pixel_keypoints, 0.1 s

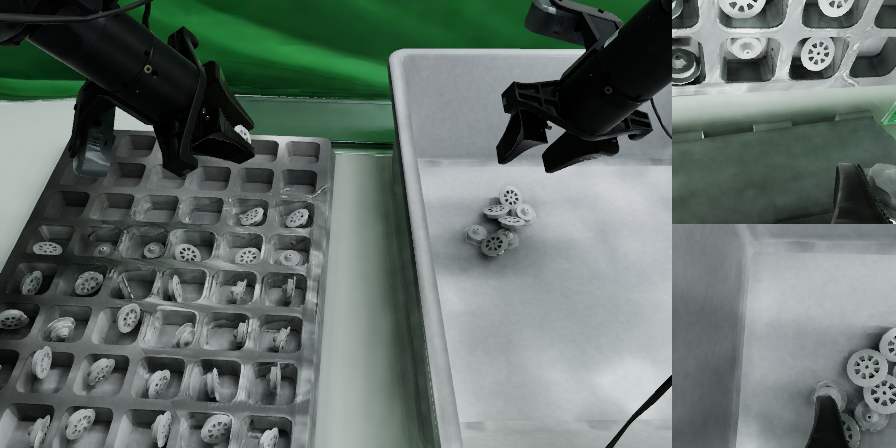R 191 -70 593, -33 42 84, 94 13 31, 47. L -92 -80 560, 56 36 75, -11 -86 50, 25. Camera 509, 1 -66 -75

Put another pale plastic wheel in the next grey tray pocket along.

R766289528663400534727413521 L282276534375376526376404544
